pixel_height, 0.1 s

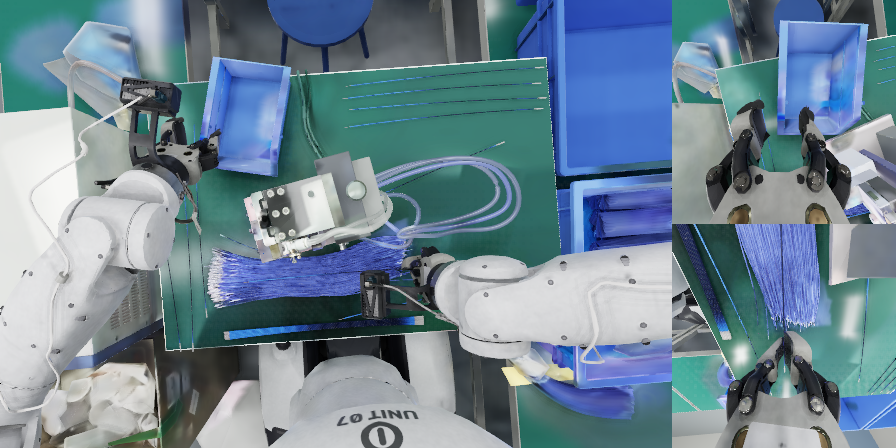R 138 699 -76, -18 98 6, -6 -7 100, 1. L -220 649 144, 11 77 63, 99 -5 -12, 44. Camera 750, 0 100 0, 100 0 0

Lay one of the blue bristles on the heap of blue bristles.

R404268050501500501499 L200136101500500500501
